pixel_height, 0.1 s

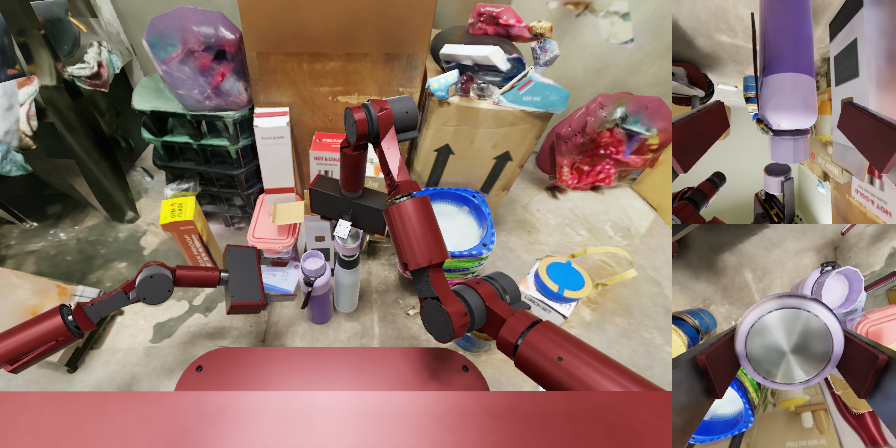R 32 563 436, 0 100 1, -92 0 39, 62. L -118 693 407, 85 47 24, -27 -1 96, 92. Base. Camera 928, 0 76 65, 100 -1 0

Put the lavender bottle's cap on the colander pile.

R364232385499512500459 L273277262500500500500 B500500500
